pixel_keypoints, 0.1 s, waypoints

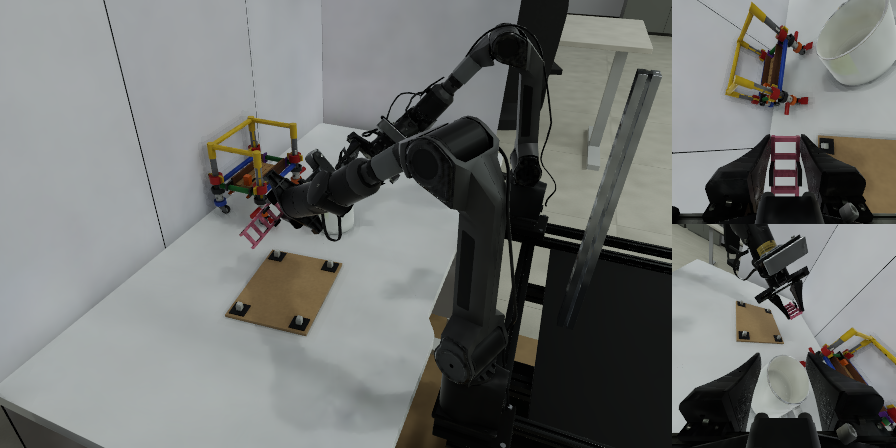R 32 -106 1094, -71 59 -38, -69 -70 20, 57. L -110 -36 996, -49 6 87, 63 71 31, 37. Camera 643, 0 -84 -55

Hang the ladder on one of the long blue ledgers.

R555398490537468486508428474 L487461506476471511460444514
